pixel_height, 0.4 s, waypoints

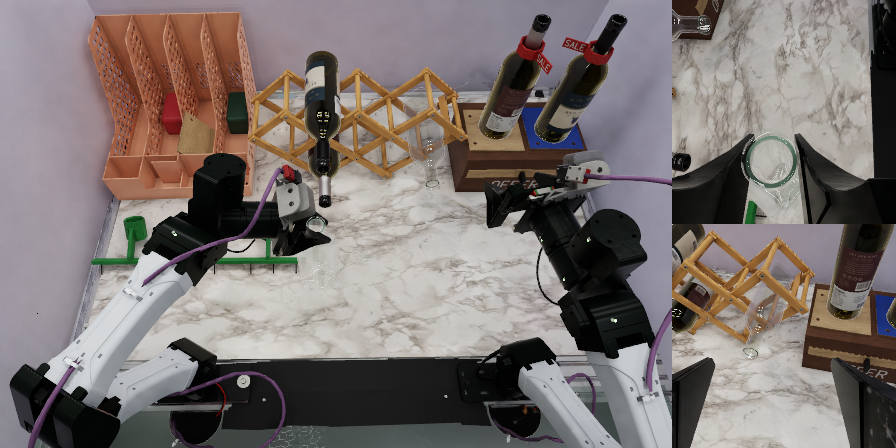R 288 606 418, -23 3 97, 97 2 23, 85. L -18 673 367, 94 29 17, 15 8 -99, 30. Camera 941, 0 87 49, 100 0 0

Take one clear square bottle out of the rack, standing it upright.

R516180340503500499501 L333221268494497494470
